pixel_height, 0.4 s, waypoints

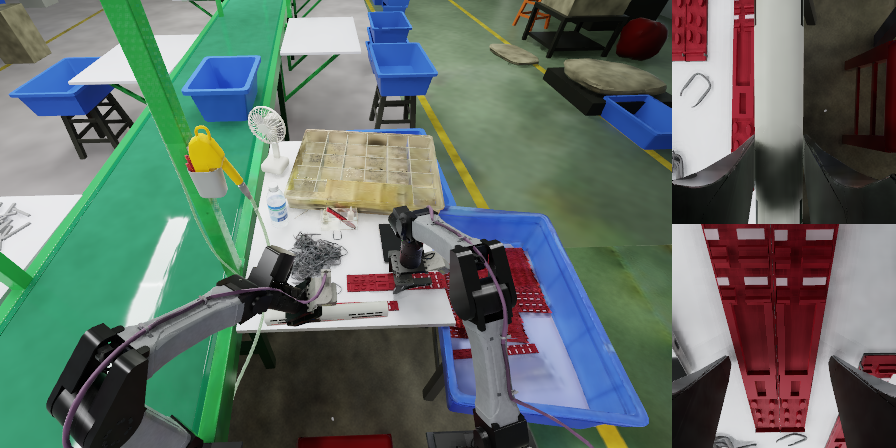R 171 800 525, 8 100 -1, 2 -1 -100, 74. L -53 714 375, 74 66 15, 6 17 -98, 32. Camera 816, -1 73 69, 100 1 0

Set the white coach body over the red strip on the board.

R397276032500500499501 L333314059500502503468
